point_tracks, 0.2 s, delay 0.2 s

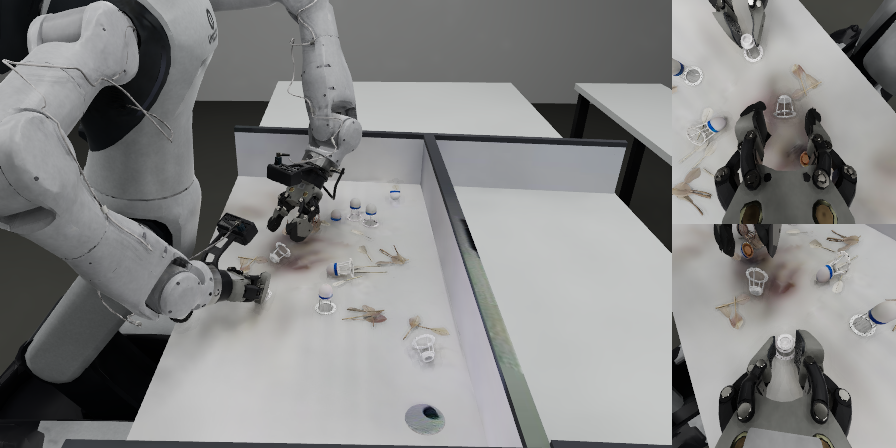R -145 114 1095, 50 6 86, 82 27 -50, 25. L -111 16 1207, -45 88 -16, -78 -30 55, 52. Camera 653, 0 -88 -48
0: (217.5, 285.8, 0.991)
1: (251.3, 279.9, 1.106)
2: (269.3, 287.5, 1.083)
10: (309.7, 182.1, 1.226)
11: (271.4, 226.3, 1.227)
12: (296.2, 236.8, 1.187)

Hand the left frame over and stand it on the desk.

0: (217.7, 285.9, 0.992)
1: (247.6, 278.1, 1.111)
2: (273.6, 289.1, 1.079)
10: (309.7, 184.5, 1.228)
11: (271.4, 228.5, 1.229)
12: (296.4, 239.2, 1.189)
